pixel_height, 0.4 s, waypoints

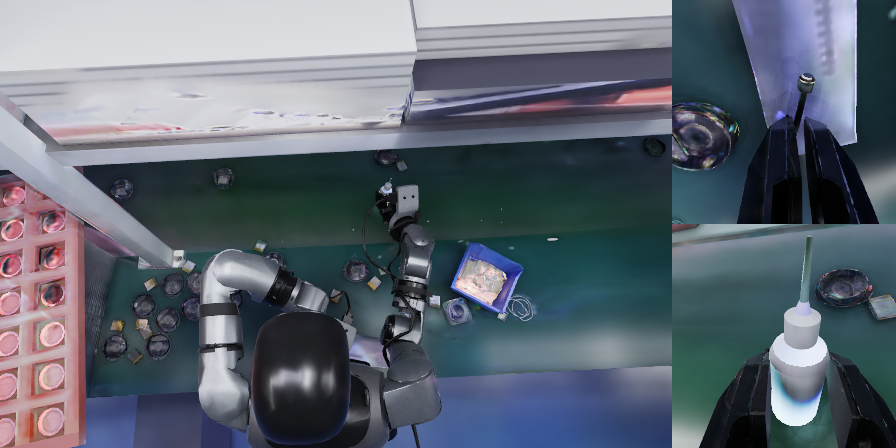R 110 949 439, -32 37 87, 94 22 25, 29. L -57 968 119, -2 100 -9, -31 -10 -95, 5. Camera 1000, 0 93 36, 100 0 0

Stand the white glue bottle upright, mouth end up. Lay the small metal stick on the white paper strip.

R383190056527490486490 L311336033499500500495
